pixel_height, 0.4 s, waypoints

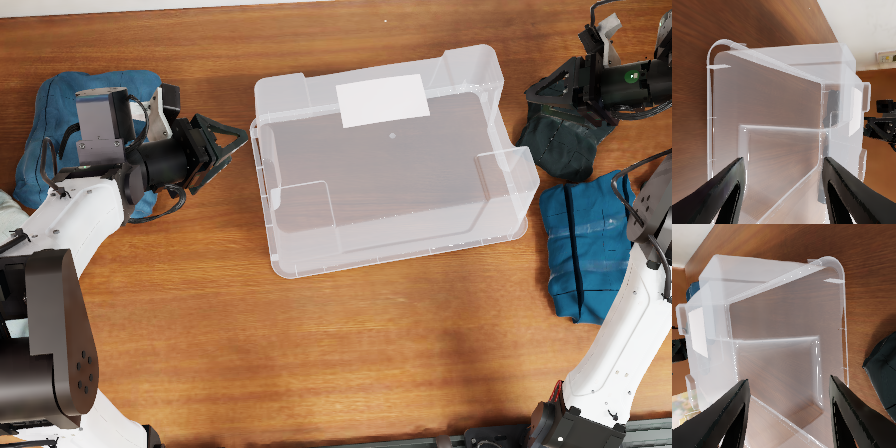R 300 752 492, -75 62 21, 64 76 6, 50. L -134 756 418, 71 50 50, 51 -85 14, 50. Camera 876, 1 93 37, 100 -1 0

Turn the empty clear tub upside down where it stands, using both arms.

R547099127502501499501 L223143120502496504501
